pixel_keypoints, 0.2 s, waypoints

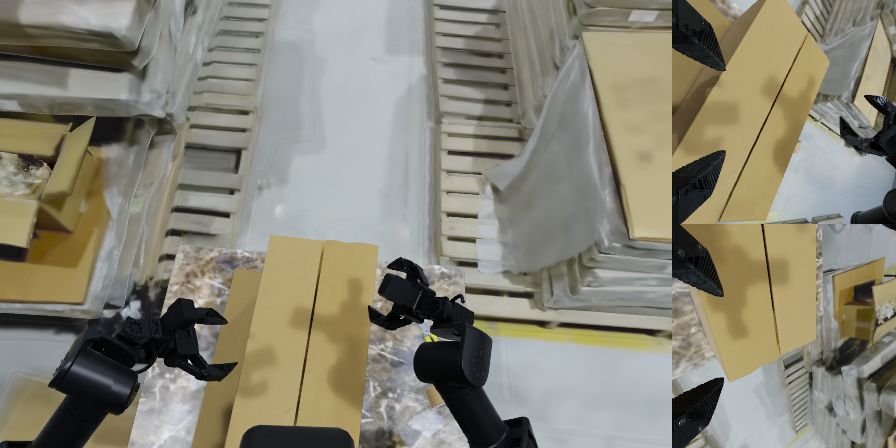R 90 142 1164, -51 -13 85, 44 -89 13, 95. L -213 260 1098, 70 18 69, 33 78 -54, 95. Camera 1466, 1 -48 -88

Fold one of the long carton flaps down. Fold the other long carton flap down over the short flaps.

done
